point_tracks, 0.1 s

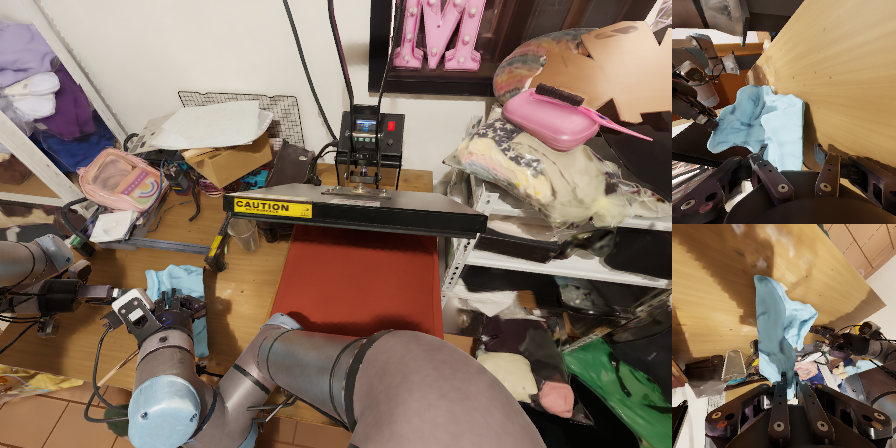R -336 146 646, -43 -29 86, -90 13 -41, 13. L -488 176 781, 92 9 37, -38 35 86, 74. Camera 752, -5 -62 -78
0: (168.1, 331.0, 0.543)
1: (178.3, 294.9, 0.652)
2: (160.0, 298.5, 0.639)
10: (75.1, 296.0, 0.736)
11: (138.4, 299.1, 0.821)
12: (132.3, 293.2, 0.740)

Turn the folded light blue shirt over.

0: (168.1, 331.0, 0.543)
1: (174.8, 295.6, 0.650)
2: (163.6, 297.8, 0.641)
10: (86.4, 293.6, 0.743)
11: (148.0, 298.5, 0.825)
12: (142.3, 292.6, 0.744)
